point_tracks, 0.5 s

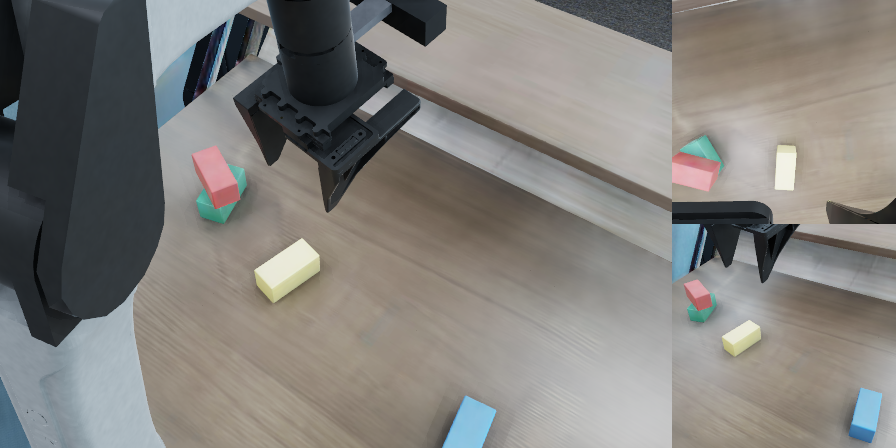R -32 -42 600, 11 51 85, 70 57 -43, 74. Camera 594, 0 -60 -80
0: (275.3, 84.9, 0.498)
1: (265.3, 149.5, 0.620)
2: (336.9, 206.2, 0.580)

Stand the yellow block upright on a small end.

0: (280.8, 134.8, 0.555)
1: (244.5, 204.1, 0.663)
2: (304.7, 263.6, 0.620)
